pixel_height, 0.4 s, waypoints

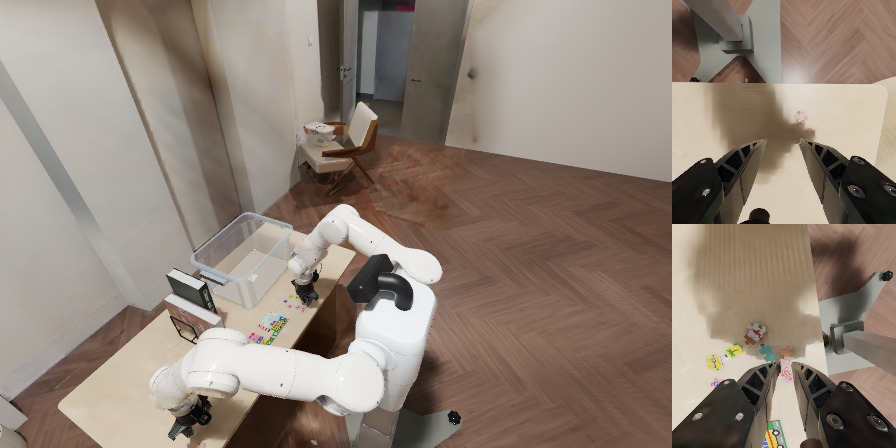R -135 1145 908, 0 100 0, 76 0 -65, 20. L -427 1097 404, 0 100 0, -45 0 -89, 39. Camera 1169, 0 61 79, 100 0 0

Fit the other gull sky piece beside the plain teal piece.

R304301025500462500501 L199424072500500500501
